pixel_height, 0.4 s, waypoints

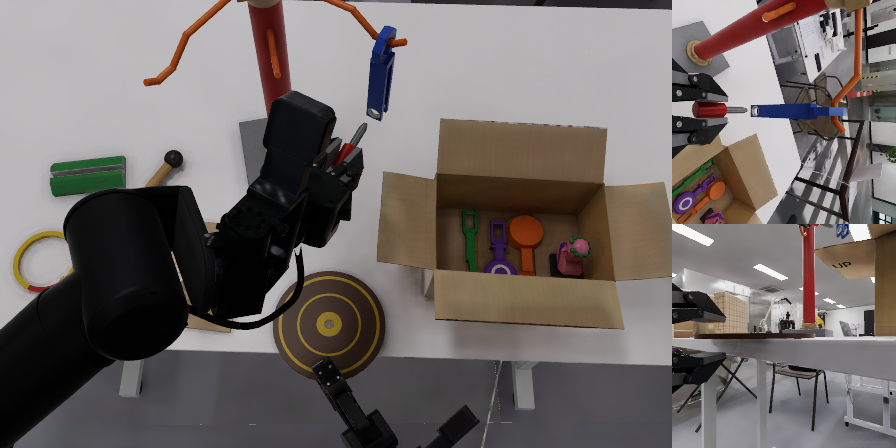R -14 860 165, -56 0 83, 0 100 0, 34. L 6 615 349, 41 51 76, 88 0 -48, 18. Camera 861, 0 91 40, 100 0 0

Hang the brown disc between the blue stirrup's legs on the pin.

R323372002500499500466 L341158246499500500482
